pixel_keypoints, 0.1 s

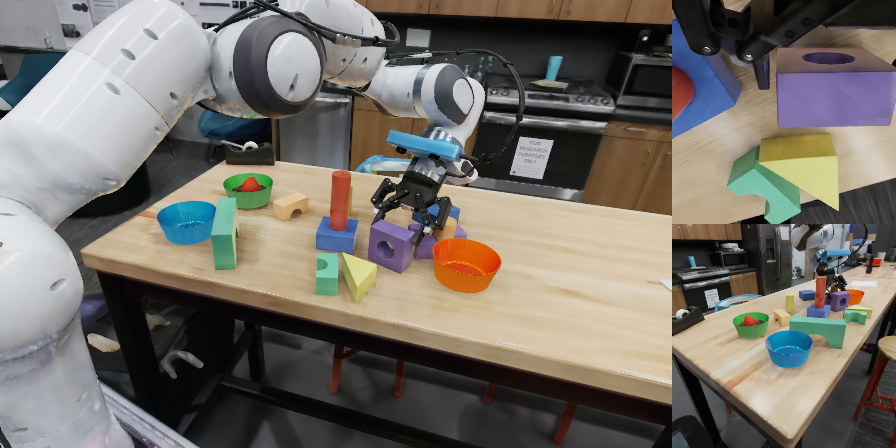R 109 25 768, -47 87 -16, 78 33 -54, 88. Camera 446, 3 -87 -49

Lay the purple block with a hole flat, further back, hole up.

R584437497531503499582534495
